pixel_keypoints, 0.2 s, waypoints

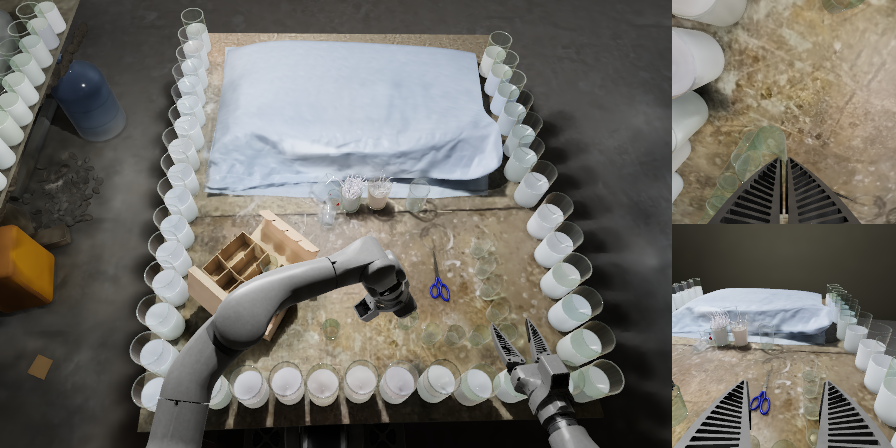R 421 248 1119, -11 -61 79, 99 -10 6, 77. L 180 228 1239, 27 37 89, -46 -76 46, 4. Camera 1361, 1 -48 -88

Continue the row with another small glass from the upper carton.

R696717500653657500694650500 L562628537567639531569646534
